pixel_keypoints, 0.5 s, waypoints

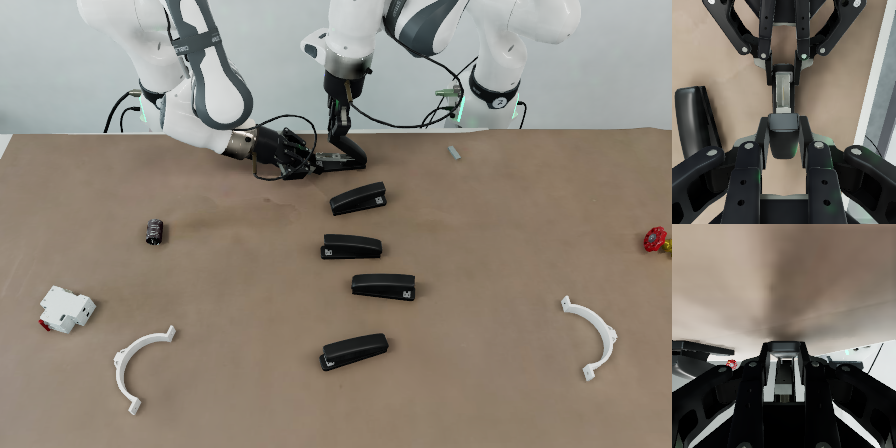R -41 -132 1163, 83 25 49, -10 -81 58, 29. L -4 -191 1087, -14 58 80, -12 -82 57, 26. Camera 891, 2 -58 -81

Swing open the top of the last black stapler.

R433387504481417511481407497 L554277492540342486542352499
